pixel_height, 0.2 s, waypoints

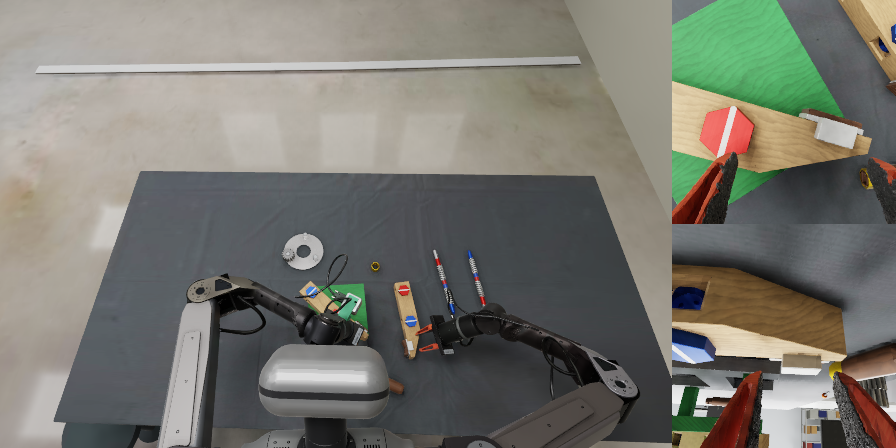R 230 1140 257, -62 78 -8, 17 4 -98, 38. L 15 1040 275, 26 91 31, 87 -8 -49, 70. Camera 1212, -1 87 50, 100 2 0

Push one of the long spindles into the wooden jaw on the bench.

R430335077508490492501 L345322175491484500502
